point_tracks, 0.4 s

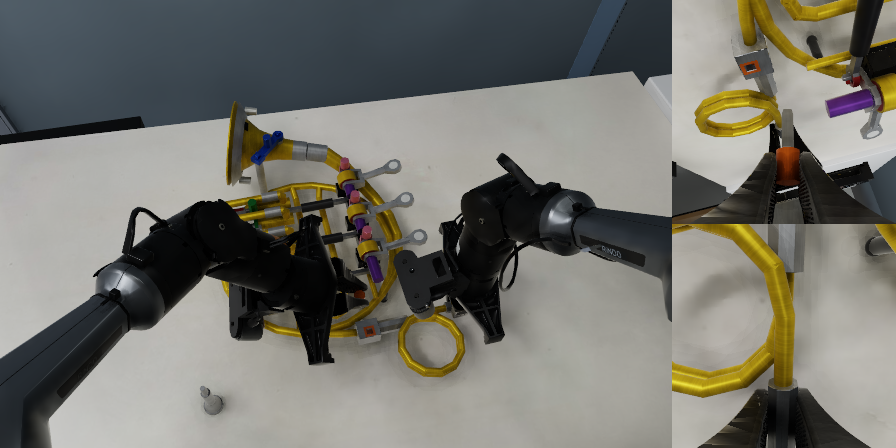R 163 107 737, -1 56 83, -23 -81 54, 14. L 22 85 654, 64 22 73, -8 -93 35, 12. Camera 736, 0 -55 -83
0: (477.3, 258.3, 0.638)
1: (462.2, 315.2, 0.728)
2: (453.4, 292.7, 0.746)
10: (282.1, 281.4, 0.566)
11: (353.2, 282.6, 0.659)
12: (355.8, 309.3, 0.648)

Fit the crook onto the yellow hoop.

0: (477.5, 258.3, 0.637)
1: (460.5, 310.5, 0.731)
2: (455.2, 297.2, 0.742)
10: (304.7, 291.5, 0.596)
11: (364.1, 307.5, 0.689)
12: (368.0, 322.0, 0.679)
